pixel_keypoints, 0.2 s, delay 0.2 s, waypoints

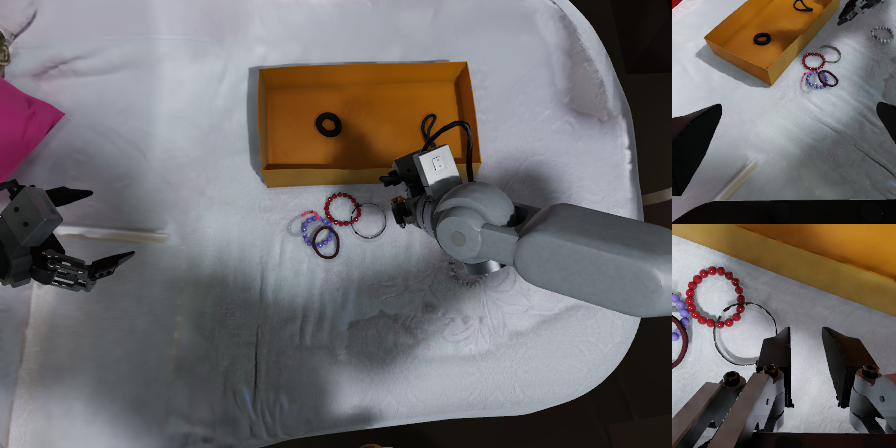R 107 -41 1101, -19 -13 97, 92 -37 13, 23. L -273 -1 837, 62 -25 74, 61 75 -26, 98. Camera 1104, 0 -34 -94

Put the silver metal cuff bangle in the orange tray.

R584494503550487503572474502 L184537499305556499253443501
